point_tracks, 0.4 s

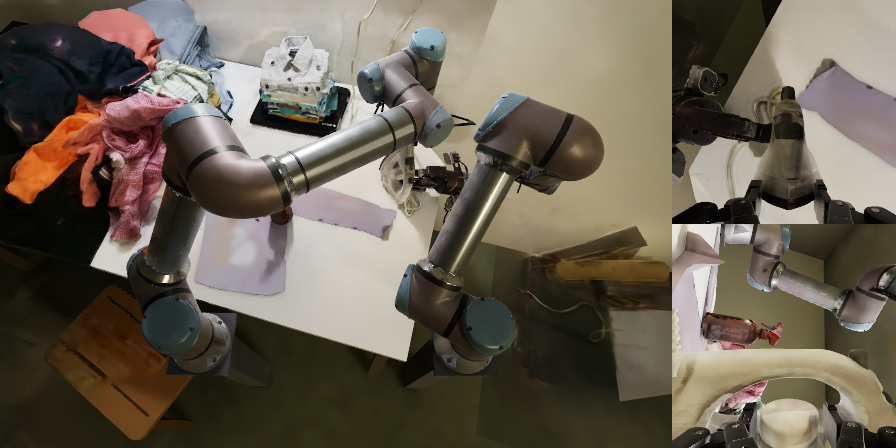R 213 -142 1141, -96 -10 -28, 30 -31 -90, 55. L 193 -226 1049, 1 46 89, -98 16 -7, 44. Camera 1053, -2 -47 -88
0: (442.2, 181.6, 1.174)
1: (401.3, 181.7, 1.175)
2: (413.0, 171.0, 1.107)
10: (413.3, 110.3, 0.943)
11: (394.7, 143.8, 1.047)
12: (417.4, 140.3, 1.051)

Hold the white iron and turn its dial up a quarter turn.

0: (441.6, 181.7, 1.175)
1: (400.9, 181.7, 1.174)
2: (412.5, 171.2, 1.107)
10: (413.3, 110.3, 0.943)
11: (401.8, 142.7, 1.048)
12: (410.4, 141.4, 1.050)
